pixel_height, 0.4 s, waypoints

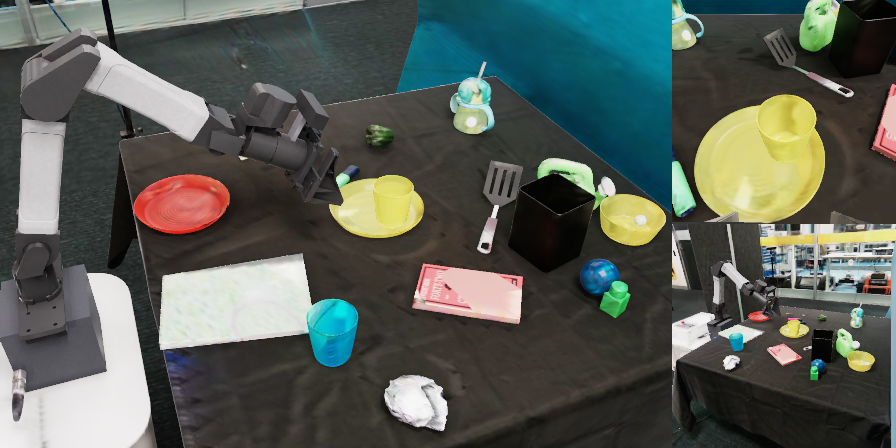R -11 700 1010, 82 49 28, 33 -1 -94, 73. Camera 805, 0 61 79, 100 0 0

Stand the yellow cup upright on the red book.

R341197085501500498500
